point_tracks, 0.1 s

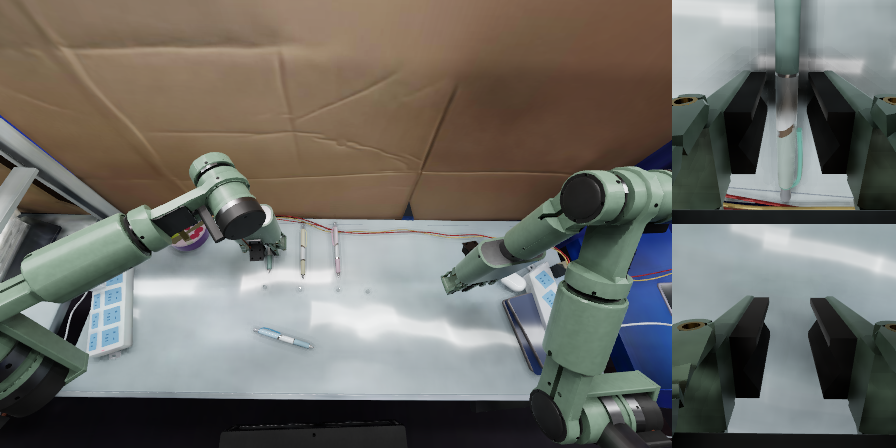R 251 128 586, -3 47 88, 98 -15 11, 20. L -160 62 681, 1 39 92, -100 6 -2, 21. Camera 654, 2 -47 -88
0: (487.2, 266.7, 0.480)
1: (448.9, 287.9, 0.583)
2: (467.3, 284.5, 0.588)
10: (255.6, 231.4, 0.571)
11: (260.3, 250.5, 0.681)
12: (277.4, 249.5, 0.682)

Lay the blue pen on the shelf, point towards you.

0: (487.3, 266.6, 0.480)
1: (448.6, 288.0, 0.583)
2: (467.7, 284.4, 0.588)
10: (254.7, 230.1, 0.565)
11: (259.3, 249.6, 0.675)
12: (276.9, 248.6, 0.676)
